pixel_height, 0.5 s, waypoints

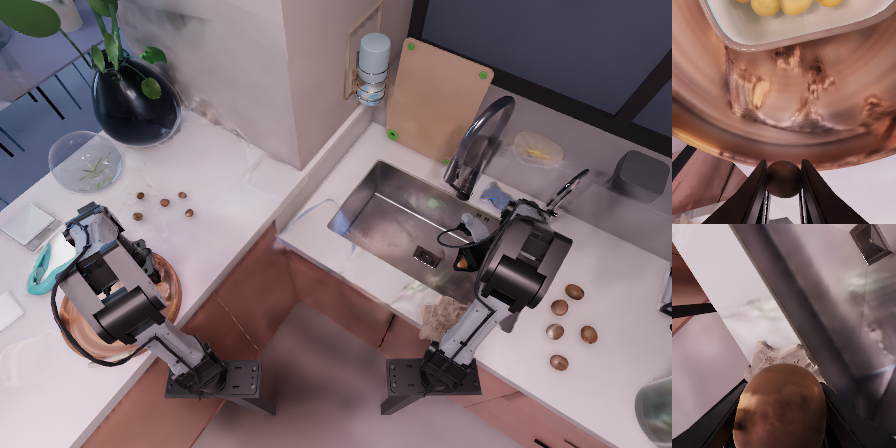R 340 944 413, -37 93 2, 86 34 37, 44. L -438 896 357, 12 99 -2, -47 7 88, 22. Camera 968, 1 87 49, 100 -1 0

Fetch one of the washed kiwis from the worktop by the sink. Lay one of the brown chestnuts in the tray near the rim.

R439247048498514529495 L163283024508502501496
